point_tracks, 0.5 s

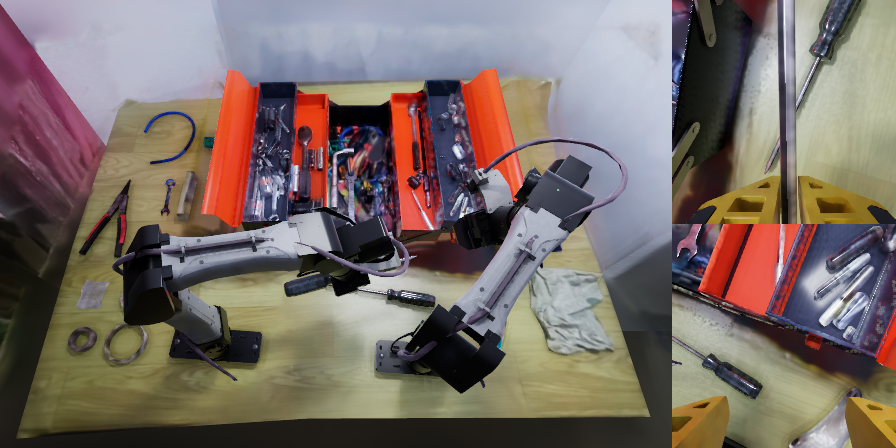R 272 4 749, -20 6 98, 93 -31 21, 57. L 38 99 796, 25 27 93, 27 90 -33, 7. Camera 913, 2 -50 -87
0: (517.0, 221.8, 0.632)
1: (459.1, 232.2, 0.741)
2: (492.9, 219.9, 0.757)
10: (340.4, 261.9, 0.684)
11: (356.1, 278.5, 0.791)
12: (352.4, 266.0, 0.800)

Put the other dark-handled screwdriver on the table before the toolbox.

0: (517.1, 221.7, 0.632)
1: (459.0, 232.2, 0.741)
2: (493.1, 219.8, 0.758)
10: (308.0, 310.6, 0.763)
11: (326.7, 316.5, 0.872)
12: (327.4, 307.5, 0.877)
